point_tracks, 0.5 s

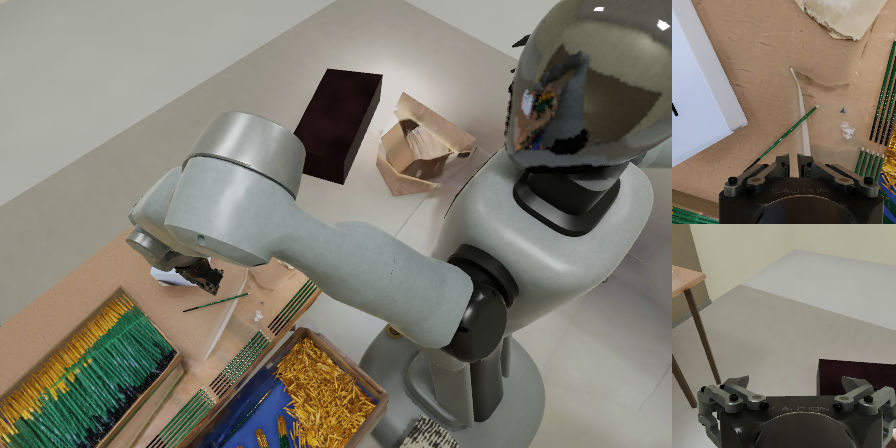R 461 -434 1137, -79 13 59, 24 -84 49, 101. L -261 143 916, 0 51 86, 90 37 -22, 11. Camera 1163, 0 -52 -86
0: (562.0, 41.7, 1.065)
1: (510.6, 74.2, 1.107)
2: (512.3, 44.4, 1.166)
10: (197.0, 267.6, 0.813)
11: (218.9, 294.6, 0.913)
12: (206.7, 288.7, 0.919)

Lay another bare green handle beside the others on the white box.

10: (215.8, 304.0, 0.807)
11: (234.9, 328.2, 0.905)
12: (224.2, 320.1, 0.914)
